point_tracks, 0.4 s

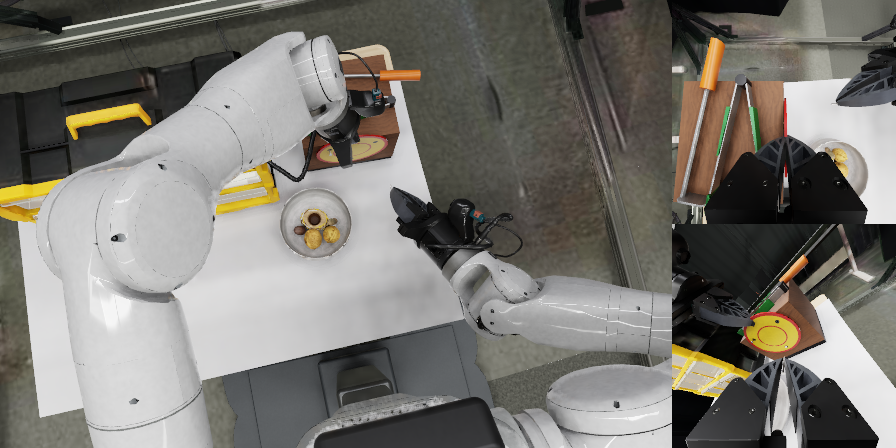R 105 -44 933, -55 -67 50, 69 -4 72, 4. L 27 -145 908, 28 13 95, 18 96 -19, 3. Camera 1025, 0 -20 -98
0: (441.8, 246.1, 0.873)
1: (392.4, 198.4, 0.924)
2: (400.9, 198.4, 0.942)
10: (331.8, 114.7, 0.793)
11: (353.5, 144.3, 0.905)
12: (350.9, 131.5, 0.910)

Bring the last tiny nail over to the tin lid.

0: (433.0, 215.2, 0.884)
1: (383.0, 167.3, 0.923)
2: (388.5, 168.2, 0.939)
10: (331.8, 114.7, 0.793)
11: (353.3, 143.5, 0.906)
12: (351.0, 132.4, 0.909)
